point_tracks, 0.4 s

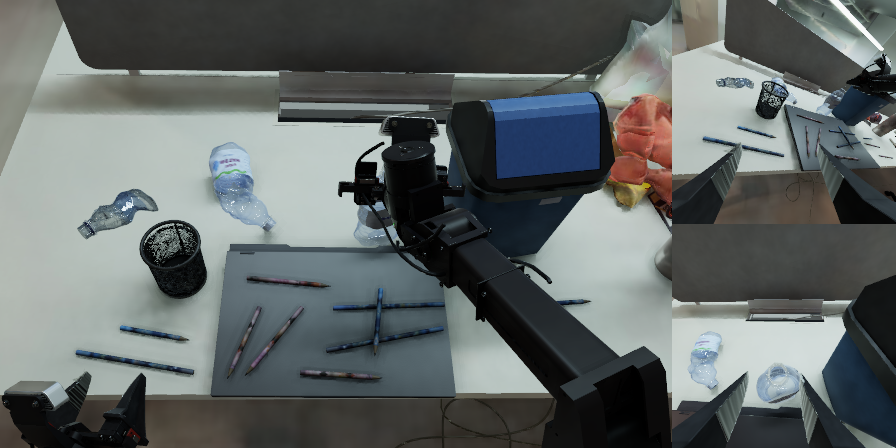R 84 -78 852, -8 -43 90, 99 3 10, 54. L -285 202 735, 24 -68 70, 91 -9 -40, 88. Camera 856, 3 -57 -82
0: (408.6, 203.3, 0.744)
1: (368.3, 169.6, 0.848)
2: (417.9, 171.7, 0.855)
10: (56.5, 476.6, 0.651)
11: (144.3, 384.8, 0.713)
12: (79.7, 382.8, 0.756)

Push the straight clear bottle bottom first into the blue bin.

0: (403.2, 200.5, 0.777)
1: (364.9, 168.0, 0.881)
2: (413.0, 170.6, 0.889)
